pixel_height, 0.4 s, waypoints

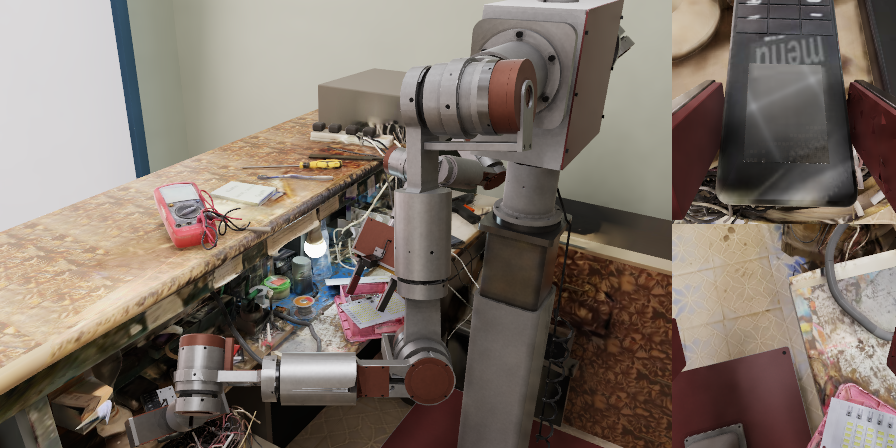R 64 666 1084, -42 82 -39, -67 1 74, 84. L -305 775 831, -38 68 62, 86 2 51, 48. Camera 824, 0 42 91, 100 0 0

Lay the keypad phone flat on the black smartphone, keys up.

R367299154500500499501 L169420051500500500489
